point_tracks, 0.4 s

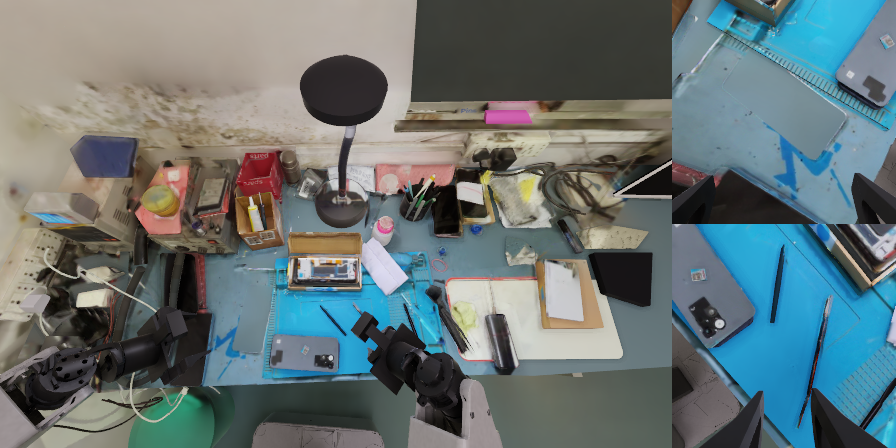R 85 254 561, -33 15 93, 63 -70 33, 29. L -298 238 573, 49 7 87, 52 78 -36, 84. Base. Head 0 63. Camera 760, 0 -43 -90
0: (410.1, 364.4, 0.449)
1: (369.6, 354.9, 0.552)
2: (383.1, 334.9, 0.569)
10: (132.9, 354.9, 0.469)
11: (205.8, 358.0, 0.554)
12: (189.5, 313.3, 0.591)
base: (0.000, 0.000, 0.000)
head: (0.000, 1.092)

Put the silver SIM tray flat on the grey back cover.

0: (409.8, 364.4, 0.448)
1: (369.1, 354.9, 0.551)
2: (382.9, 334.6, 0.568)
10: (132.9, 354.9, 0.469)
11: (205.8, 358.3, 0.554)
12: (189.4, 313.0, 0.592)
base: (0.000, 0.000, 0.001)
